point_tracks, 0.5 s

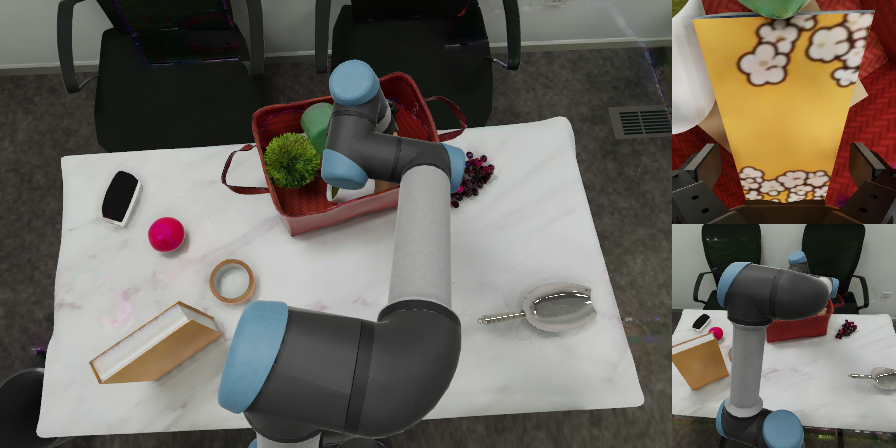R 108 -158 1061, 28 23 93, 28 -95 15, 85. Camera 1104, 1 -28 -96
0: (375.1, 125.8, 0.949)
1: (380.4, 172.3, 1.053)
2: (393.7, 126.2, 1.068)

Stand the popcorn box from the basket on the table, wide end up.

0: (379.9, 134.7, 0.986)
1: (385.9, 174.0, 1.092)
2: (396.1, 138.7, 1.104)
